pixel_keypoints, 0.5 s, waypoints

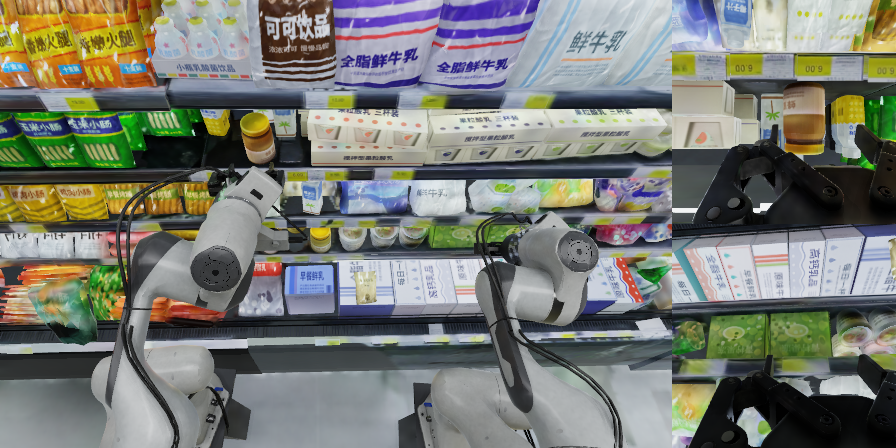R 414 64 975, 2 5 100, -100 -3 3, 87. L -179 -121 809, -4 -54 84, -100 2 -3, 80. Camera 1462, 2 -52 -85

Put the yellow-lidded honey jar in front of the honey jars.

L412412564397379555445378555
